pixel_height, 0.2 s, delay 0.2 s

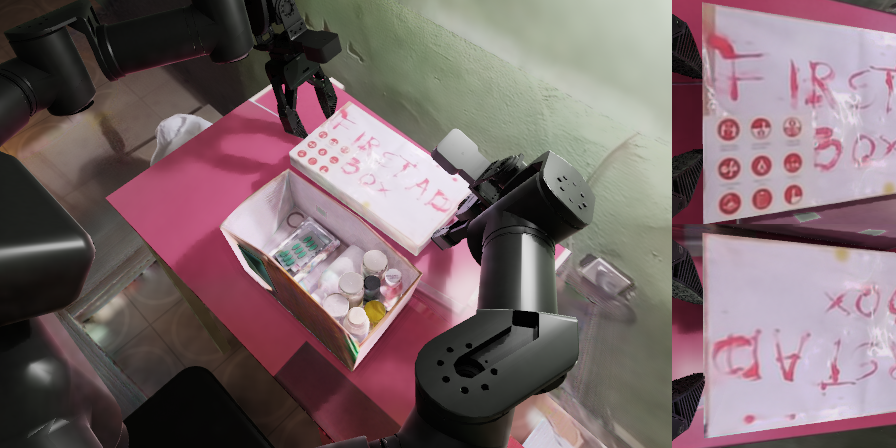R 191 788 463, -21 91 36, 67 -13 73, 60. L -44 788 674, 30 91 -28, -66 -1 -75, 61. Camera 876, -1 86 51, 100 1 0

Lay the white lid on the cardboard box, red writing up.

R445208165503499501500 L311114165500501497499
